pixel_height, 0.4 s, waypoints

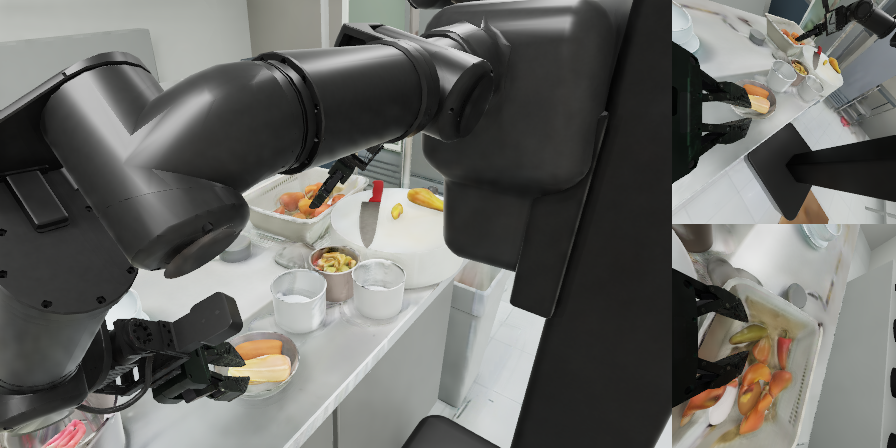R -72 586 1178, -59 80 8, 19 4 98, 57. L -155 540 503, 39 72 57, 39 44 -81, 21. Camera 685, -1 48 87, 100 1 0

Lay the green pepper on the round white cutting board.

R302227027501486489501 L240372145500500500501
